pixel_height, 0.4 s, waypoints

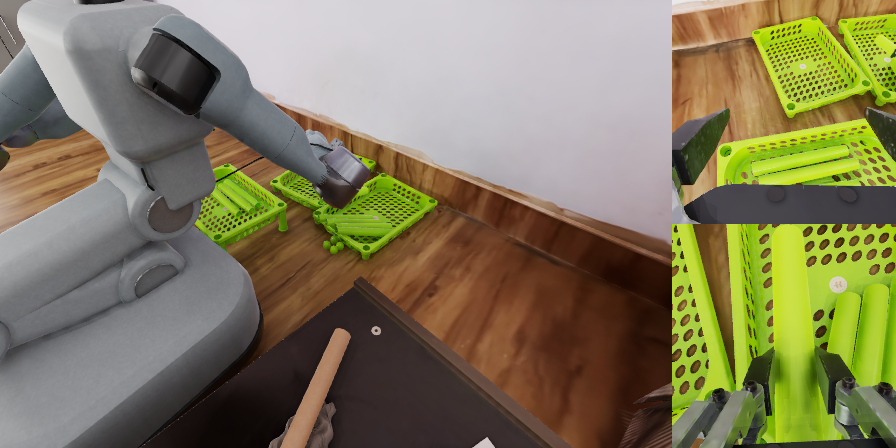R 31 739 1015, 35 88 31, 63 2 -77, 29. L -449 486 1097, 68 57 46, 56 1 -83, 101. Camera 866, 0 66 75, 100 0 0

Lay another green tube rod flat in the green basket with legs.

R311187169509449501471
